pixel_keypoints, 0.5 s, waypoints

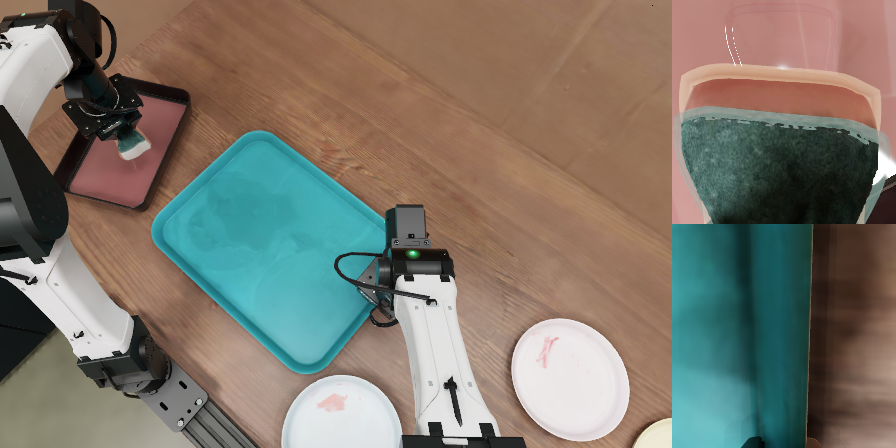R 77 123 749, -12 28 95, 76 65 -10, 11. L -375 -166 766, -13 25 96, 76 -60 26, 29. Camera 761, 0 -36 -93

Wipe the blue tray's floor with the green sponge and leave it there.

R563591500541601499550613501 L290328454328370459308379470
